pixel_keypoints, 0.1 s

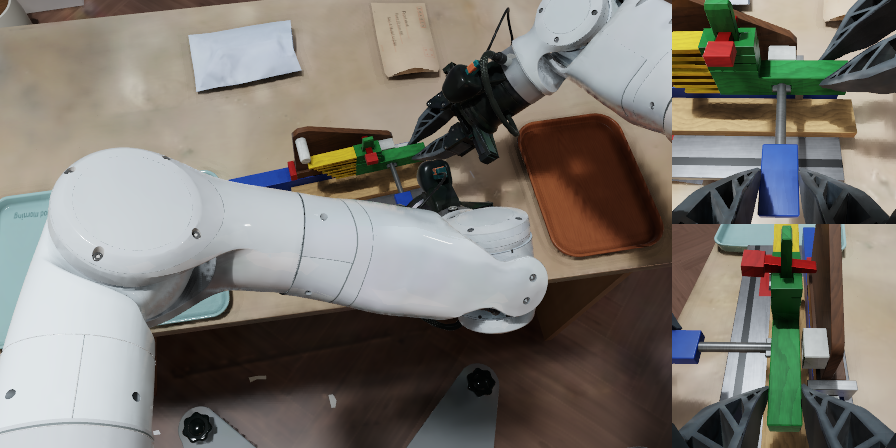R 116 -102 832, -68 47 56, -25 -87 43, 18. L 95 -19 790, -17 -26 95, 97 -23 11, 21. Camera 824, 0 -43 -90

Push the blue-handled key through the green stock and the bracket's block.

R656312500586398504582380495 L603516500579475499565480501
